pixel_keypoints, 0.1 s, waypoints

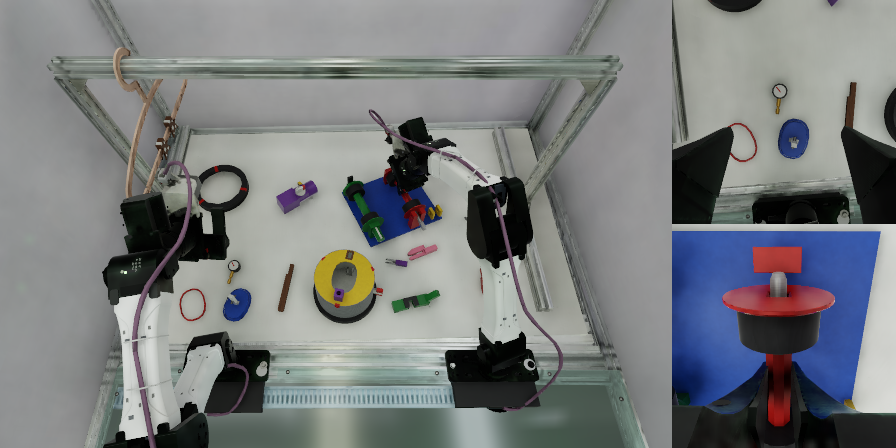R 187 -102 1099, -18 9 98, 92 -33 20, 18. L -274 30 805, 8 -31 95, 100 4 -7, 89. Camera 969, -4 -51 -86

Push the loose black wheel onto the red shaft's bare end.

R582439505563460505571456502 L342556500396523500343520500
